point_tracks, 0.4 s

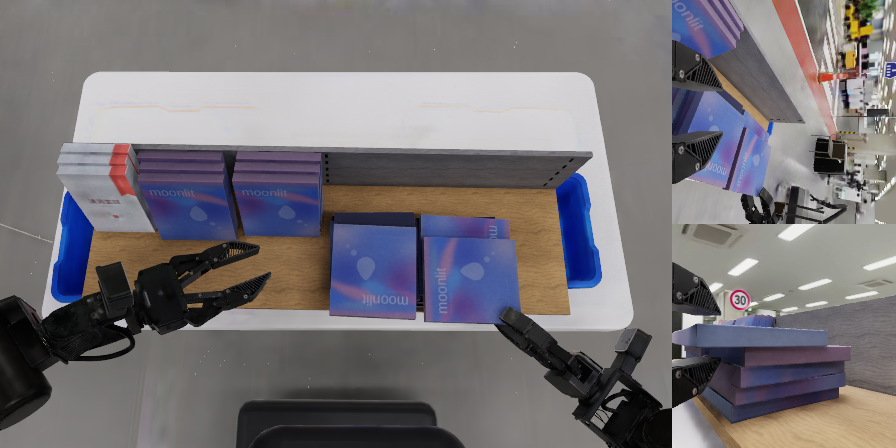R 279 155 815, -75 -63 20, 0 29 96, 39. L -112 58 703, 88 -30 37, 42 86 -28, 37. Camera 1002, 0 -30 -95
0: (565.6, 367.9, 0.791)
1: (510.7, 315.7, 0.787)
2: (499.1, 319.7, 0.843)
10: (173.5, 294.9, 0.658)
11: (265.2, 282.9, 0.695)
12: (250.2, 247.3, 0.711)

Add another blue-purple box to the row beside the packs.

0: (565.3, 368.0, 0.791)
1: (506.8, 316.7, 0.805)
2: (502.8, 318.0, 0.824)
10: (173.6, 295.1, 0.658)
11: (265.4, 283.4, 0.695)
12: (250.0, 247.1, 0.711)
